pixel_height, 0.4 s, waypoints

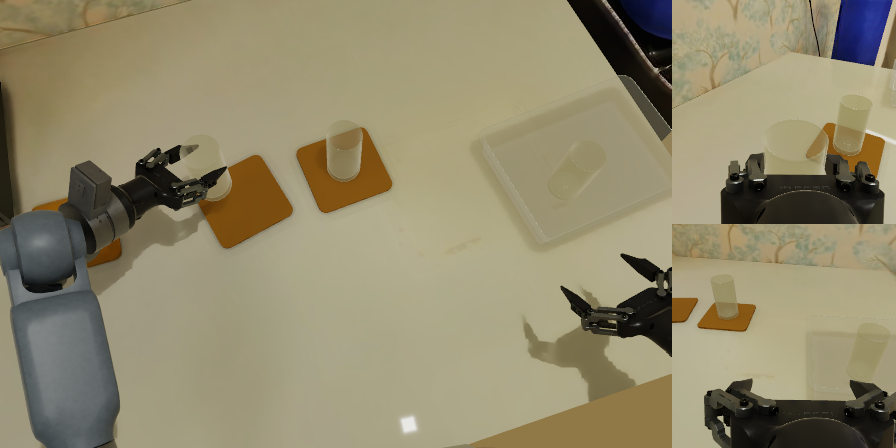R 368 797 258, -37 56 74, 89 -2 45, 103. L -205 813 451, 55 48 69, 78 0 -62, 62. Camera 976, 0 92 38, 100 0 0

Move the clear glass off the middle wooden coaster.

L138168151501470499489
